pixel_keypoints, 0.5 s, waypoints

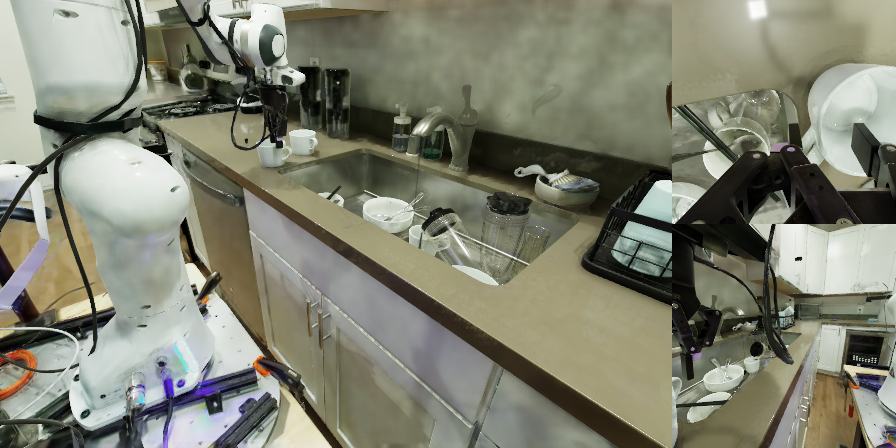R -181 -249 985, -4 82 57, -49 -51 71, 43. Camera 352, -1 -87 -49

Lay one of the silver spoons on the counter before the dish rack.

R473298468486366458476358476
